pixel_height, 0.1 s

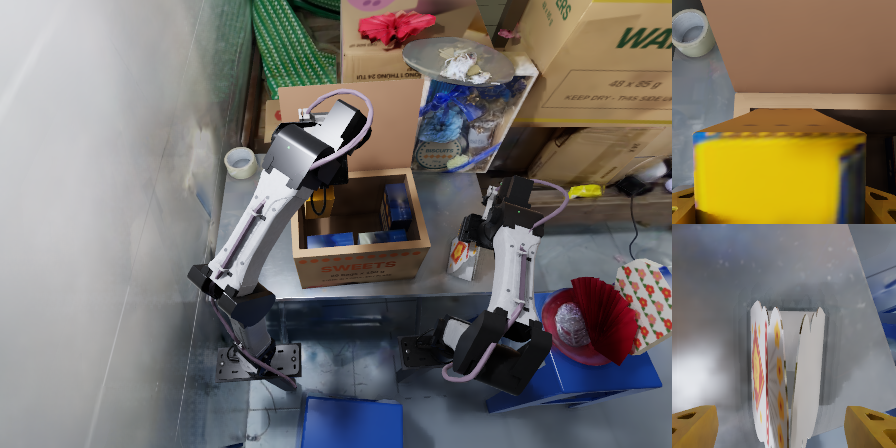R 350 773 398, 12 93 36, 95 0 -31, 55. L -44 565 452, -11 77 63, 99 5 12, 57. Camera 927, -1 87 49, 100 1 0

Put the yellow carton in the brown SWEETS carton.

R477241128499500500489 L319174333487502503495
